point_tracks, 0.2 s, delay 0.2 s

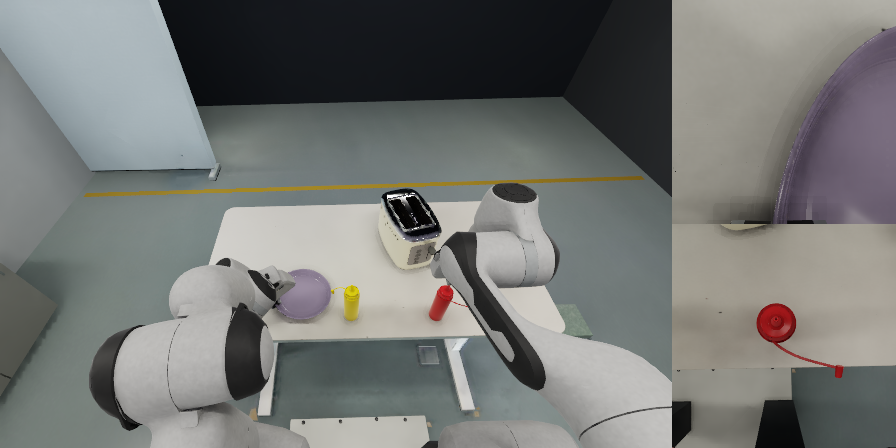R 320 133 751, 5 67 74, 100 -4 -4, 78. L -197 257 1021, 34 50 79, 80 -60 3, 6. Camera 961, -2 -68 -74
0: (485.6, 249.2, 0.662)
1: (449.6, 280.5, 0.752)
2: (491.3, 279.3, 0.749)
10: (254.9, 290.9, 0.926)
11: (278.5, 300.9, 1.022)
12: (272.0, 305.8, 1.021)

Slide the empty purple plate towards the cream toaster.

10: (274.9, 281.5, 0.956)
11: (294.8, 292.4, 1.052)
12: (290.0, 296.1, 1.051)
